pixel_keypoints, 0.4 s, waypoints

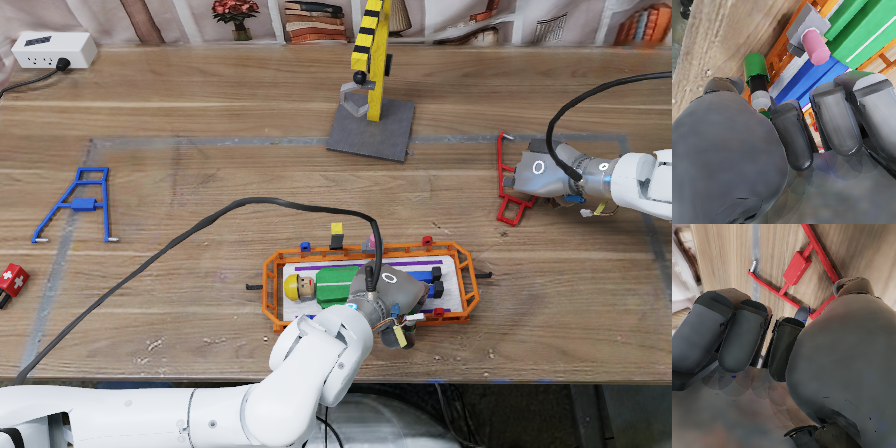R 346 -55 1001, 32 10 94, 78 54 -32, 33, tips -36 -148 228, -32 -189 229, -10 -145 132, 11 -149 125, 27 -153 115. L 112 148 866, 20 54 82, 20 -84 51, 30, tips -29 145 235, -28 183 235, -4 146 139, 19 148 135, 33 153 123. Camera 879, 0 -52 -86

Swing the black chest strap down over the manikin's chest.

R709416514695425512719446514i500500500m500500500l500500500 L563584477574615482570666478i500499500m500500500
